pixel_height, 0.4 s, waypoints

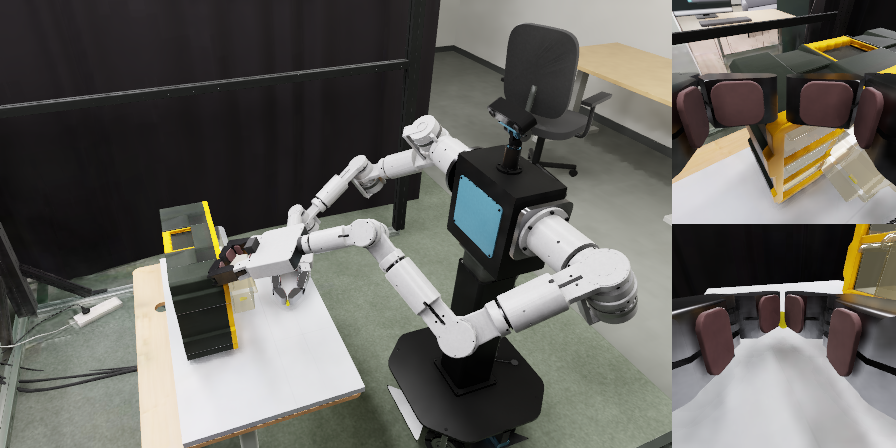R -159 1131 1208, -1 14 -99, -100 3 1, 16. L -343 851 1046, -91 37 18, 20 2 98, 0. Base. Camera 1174, 0 56 83, 100 0 0

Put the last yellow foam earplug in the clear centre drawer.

R287301044500500500499 L208266323 B500500500
